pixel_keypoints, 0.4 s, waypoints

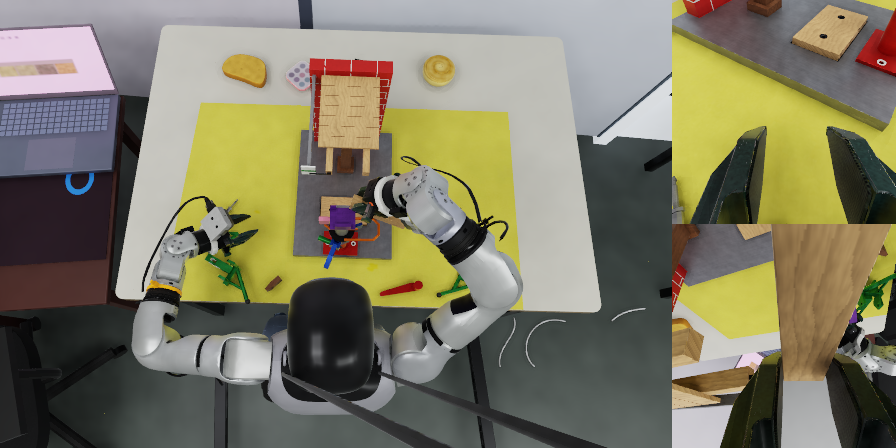R 39 -38 783, -51 7 86, -35 90 -27, 22. L -192 2 988, 77 -31 55, 51 82 -26, 34. Camera 1024, 1 -30 -96

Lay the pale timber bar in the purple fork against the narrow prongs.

R532456483492473477491489485 L364528500419514501410488499
